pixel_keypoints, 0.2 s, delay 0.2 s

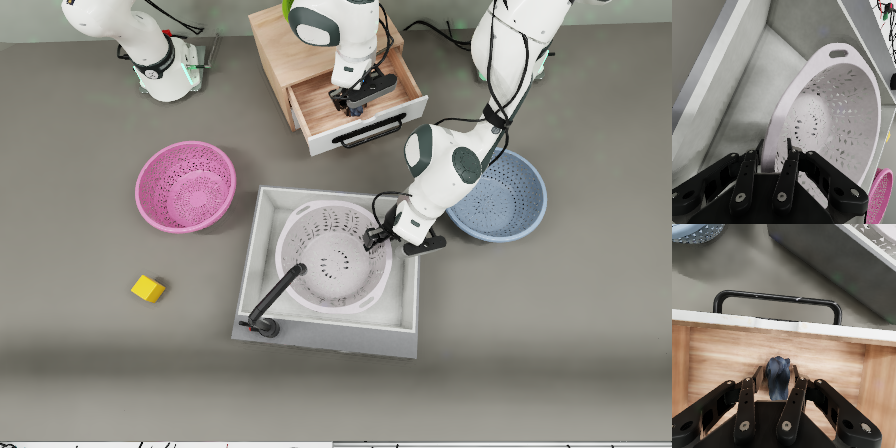R 51 -311 1059, 3 34 94, -88 45 -13, 52. L 95 52 996, -41 46 79, -84 15 -52, 39. Camera 1026, -4 -34 -94

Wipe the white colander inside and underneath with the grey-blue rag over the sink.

R518277495524321493513328498 L564496497535530508541529488
